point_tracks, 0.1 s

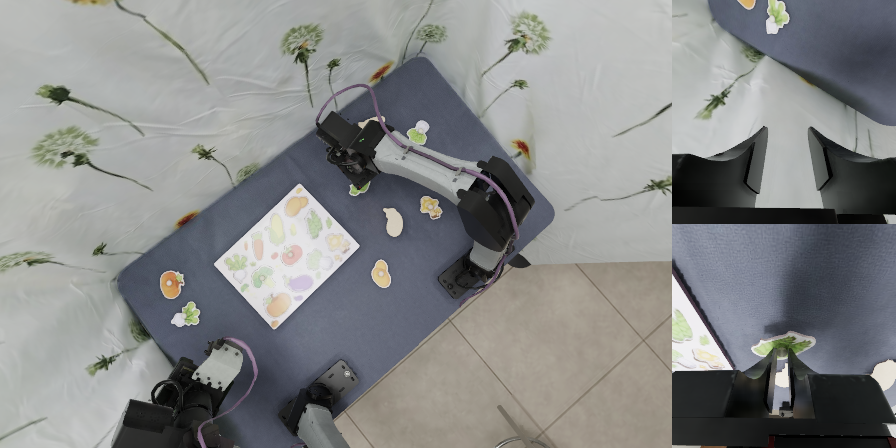R 60 -106 929, -10 4 99, 76 -64 11, 13. L -283 313 696, -35 -11 93, 78 51 36, 49. Camera 964, 0 -11 -99
0: (369.8, 172.0, 0.810)
1: (355.4, 185.1, 0.928)
2: (365.6, 176.6, 0.931)
10: (180.0, 435.8, 0.585)
11: (199.1, 401.3, 0.709)
12: (164.2, 387.9, 0.684)

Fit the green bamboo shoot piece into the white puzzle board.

0: (360.1, 181.2, 0.798)
1: (349.4, 194.7, 0.915)
2: (354.7, 188.6, 0.918)
10: (179.9, 435.8, 0.585)
11: (199.3, 401.2, 0.709)
12: (164.1, 387.8, 0.684)
